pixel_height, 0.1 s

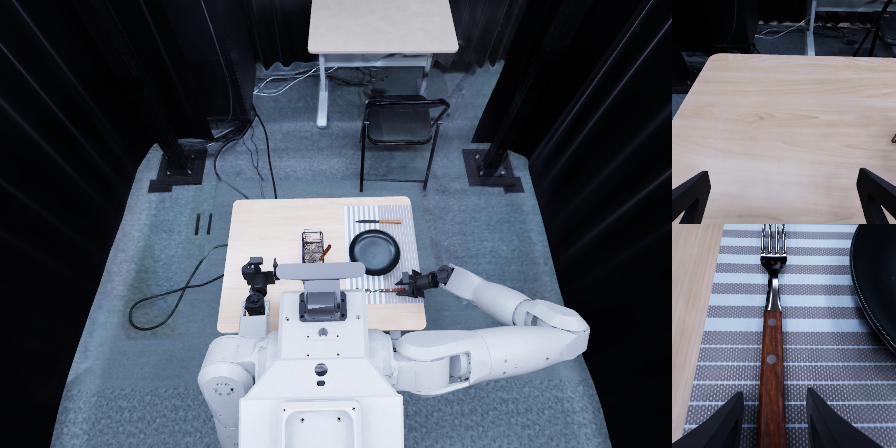R 228 1436 511, -76 65 0, -2 -2 100, 38. L -296 1333 587, -4 37 93, 100 0 4, 89. Camera 1453, -1 87 49, 100 1 0

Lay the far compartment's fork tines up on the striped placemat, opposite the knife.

R401287045499499500501 L263262120500500500500
